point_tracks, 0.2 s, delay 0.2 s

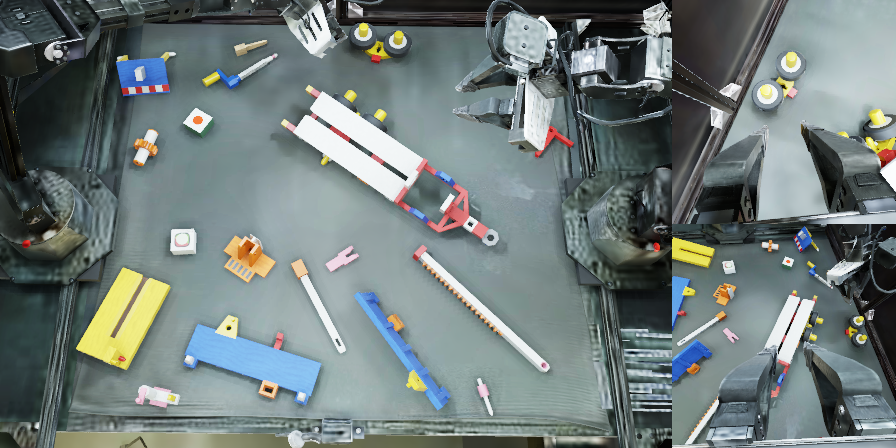R 158 -155 785, -75 2 67, 19 -95 24, 24. L -1 -331 1069, 59 -1 81, 41 86 -29, 31. Camera 993, 0 -35 -93
0: (557.6, 83.5, 0.705)
1: (460.6, 115.5, 0.780)
2: (465.6, 83.3, 0.790)
10: (289.8, 9.6, 0.972)
11: (341.9, 40.3, 1.062)
12: (329.4, 16.9, 1.076)

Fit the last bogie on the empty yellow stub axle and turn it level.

0: (579.4, 107.6, 0.712)
1: (488.7, 150.9, 0.792)
2: (489.5, 119.2, 0.805)
10: (299.8, 7.6, 0.997)
11: (352.2, 32.5, 1.085)
12: (336.9, 11.3, 1.101)
